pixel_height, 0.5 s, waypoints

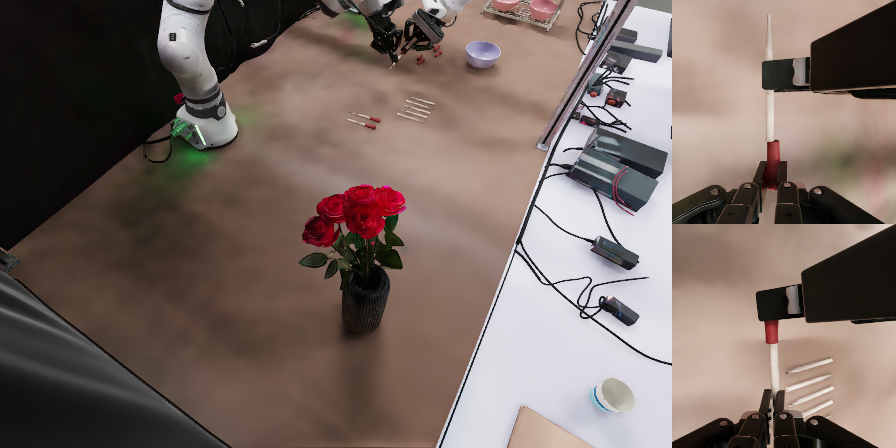R 208 749 1229, 47 84 -27, 73 -54 -42, 5. L 256 751 1295, -52 83 19, -72 -55 42, 12. Camera 869, 0 83 56, 100 0 0

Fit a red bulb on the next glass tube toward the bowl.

R394059120500500500495 L403053116500500500488
